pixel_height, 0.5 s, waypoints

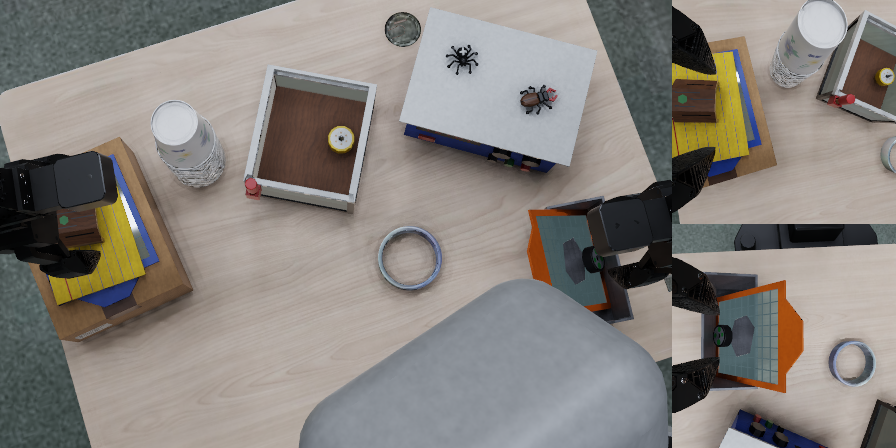R 317 1100 148, -24 97 -5, -20 1 98, 43. L -276 1065 176, 27 96 8, 17 3 -98, 72. Camera 1233, 0 99 16, 100 0 0

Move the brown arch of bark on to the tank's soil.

R610249132500500500501 L067217150496500501501
